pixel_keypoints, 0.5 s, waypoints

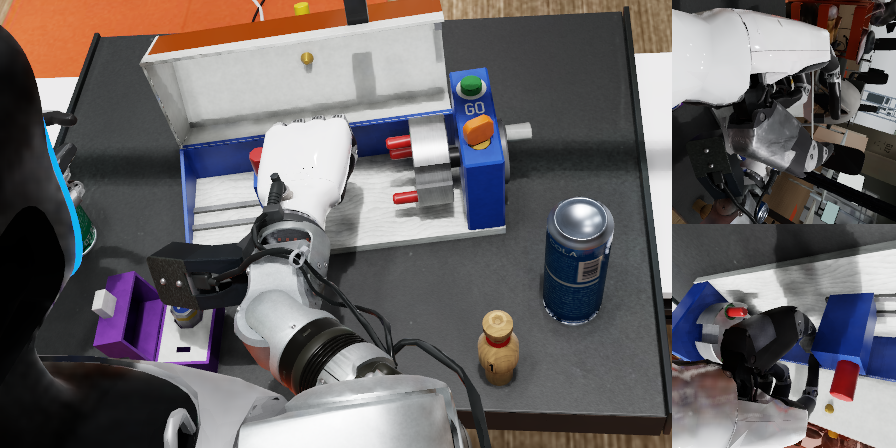R -29 -47 880, 14 7 99, -12 -99 9, 18, tips 11 87 182, 0 121 181, -11 83 117, -28 85 117, -46 87 119. L -201 -67 671, 80 -52 -29, 20 69 -70, 28, tips 6 -81 184, -4 -126 180, -16 -83 118, -33 -83 117, -51 -87 118. Camera 740, -16 -56 -81

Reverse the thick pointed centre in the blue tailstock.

R487392492507437494504406493m500500500 L134492500234401496235335503t500499500i500500500r500500500
